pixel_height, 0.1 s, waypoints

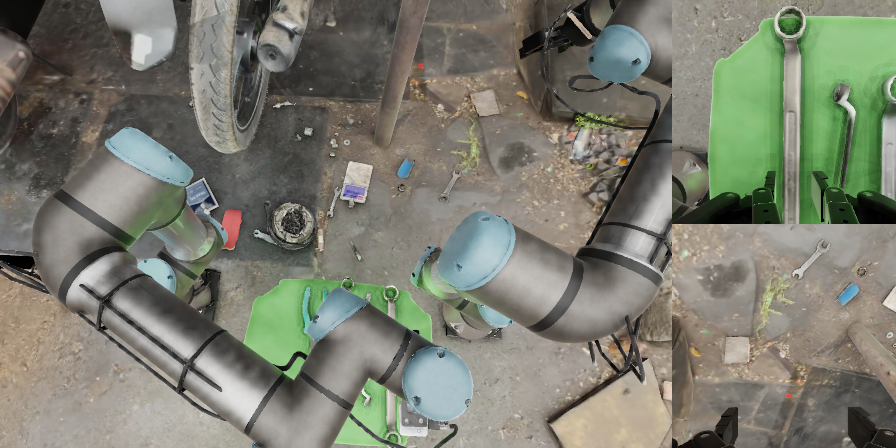R 458 591 640, -11 90 43, -97 -1 -22, 88. L 119 731 1, 0 100 8, -100 0 4, 33. Camera 1049, 1 93 36, 100 -1 0

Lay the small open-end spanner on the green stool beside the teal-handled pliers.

R540051459500500500500 L394360321500500500499
